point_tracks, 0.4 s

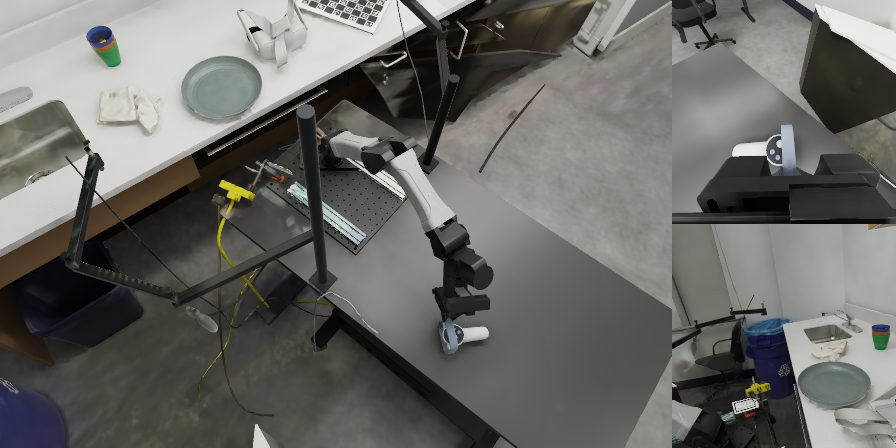R 283 235 1247, 5 94 34, -99 9 -9, 17. Camera 1208, 2 -45 -89
0: (449.3, 274.1, 1.206)
1: (455.0, 316.2, 1.249)
2: (440.9, 317.6, 1.246)

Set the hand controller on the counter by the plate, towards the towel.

0: (449.0, 277.6, 1.209)
1: (452.6, 320.0, 1.250)
2: (444.9, 320.9, 1.248)
